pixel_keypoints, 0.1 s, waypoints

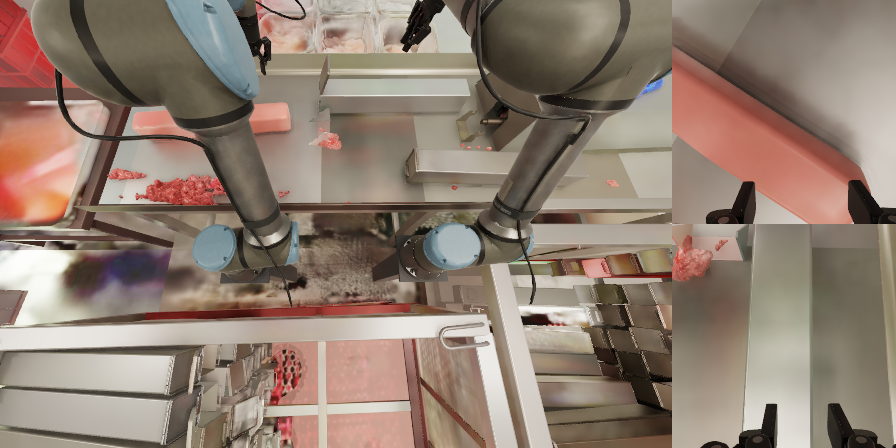R 239 -620 749, -38 30 87, -5 -95 31, 37. L -286 -527 768, -14 39 91, 78 -52 35, 63. Camera 768, 1 -30 -95

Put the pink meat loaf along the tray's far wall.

R564172467542246469540223477 L375233507401281511380300504
